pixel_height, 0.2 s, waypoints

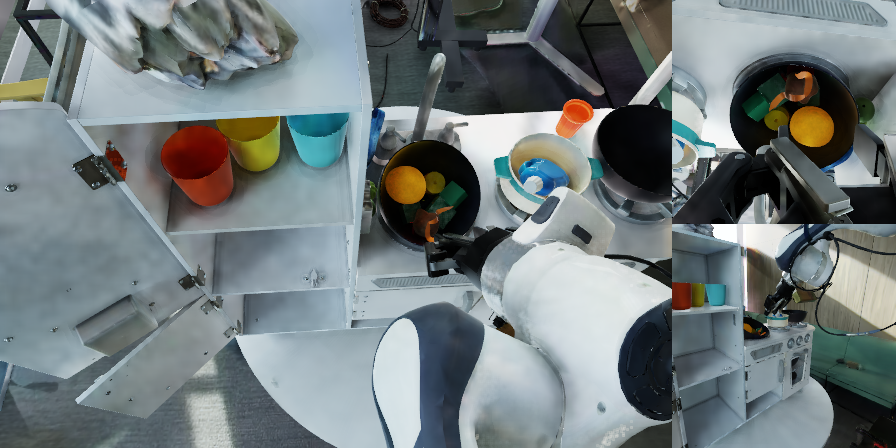R 158 553 256, -11 80 59, -98 0 -18, 51. Camera 682, 0 89 45, 100 0 0

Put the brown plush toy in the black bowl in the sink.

R456245128499497499499
